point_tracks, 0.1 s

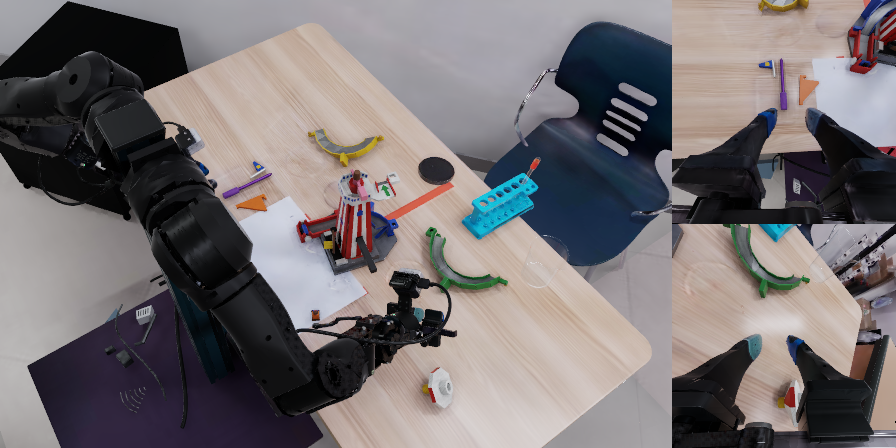R 175 169 1128, 57 -6 82, 82 8 -57, 31. L -263 -95 1286, 65 10 76, 51 68 -53, 35. Camera 1094, 1 -57 -82
0: (399.6, 329.3, 1.029)
1: (418.9, 314.0, 1.142)
2: (444.3, 318.6, 1.113)
10: (160.6, 169.1, 1.195)
11: (215.5, 187.3, 1.271)
12: (205.0, 170.3, 1.300)

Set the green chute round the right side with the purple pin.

0: (403.9, 312.6, 1.056)
1: (425.3, 300.0, 1.167)
2: (449.7, 306.5, 1.136)
10: (159.5, 173.8, 1.201)
11: (212.3, 192.6, 1.282)
12: (200.7, 175.8, 1.311)
